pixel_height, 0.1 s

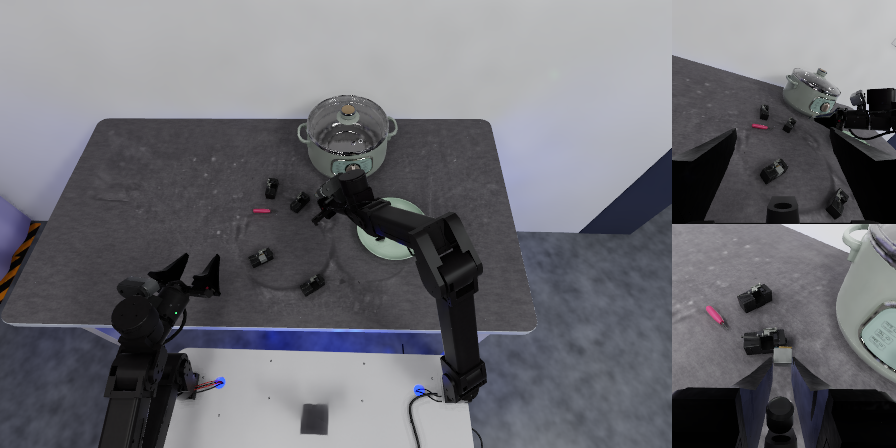R -43 844 593, -58 57 58, 71 0 70, 17. L -291 720 346, 31 13 94, 89 -39 -24, 88. Camera 926, 0 86 52, 100 1 0

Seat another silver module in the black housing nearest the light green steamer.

R317198075500492501486 L200260206
